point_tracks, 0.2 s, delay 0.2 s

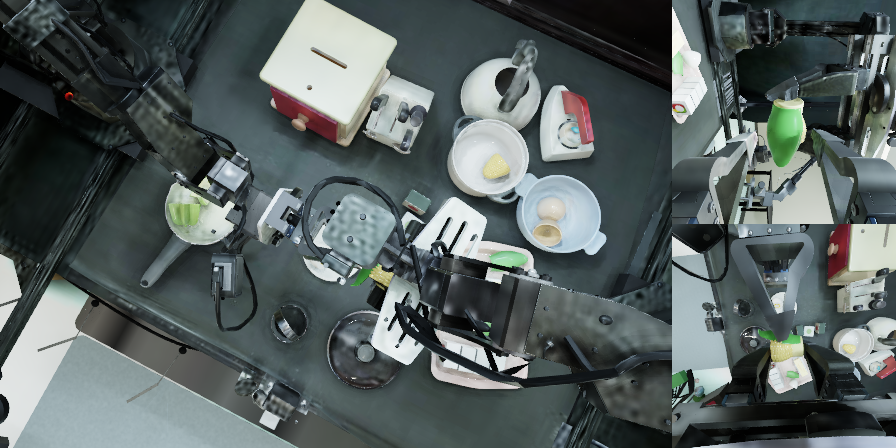R 61 47 482, -29 -6 95, 51 -85 10, 38. L 29 40 485, 85 53 -4, 2 -11 -99, 48. Camera 717, 0 -12 -99
0: (451.6, 289.6, 0.368)
1: (378.6, 290.6, 0.479)
2: (405.1, 244.5, 0.485)
10: (270.7, 203.1, 0.490)
11: (365.5, 259.7, 0.451)
12: (360.4, 261.7, 0.518)

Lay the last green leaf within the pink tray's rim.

0: (451.7, 289.1, 0.368)
1: (387.4, 275.1, 0.481)
2: (396.6, 259.2, 0.483)
10: (276.7, 203.3, 0.491)
11: (371.0, 260.9, 0.451)
12: (365.4, 263.1, 0.518)
